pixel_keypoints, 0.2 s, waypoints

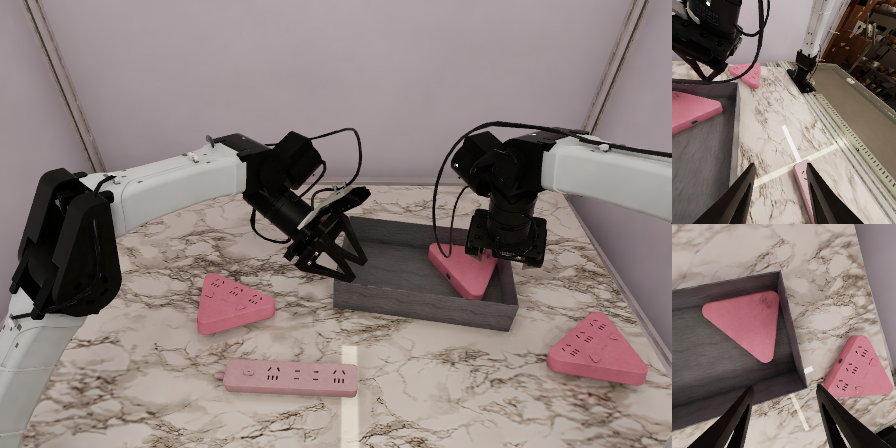R 273 57 723, 23 54 81, 92 17 -36, 64. L 26 63 653, 77 63 -6, -38 38 -84, 51. Camera 632, 1 -77 -64

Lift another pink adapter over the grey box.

R690525450674571457722605423 L456487500508581497525546503
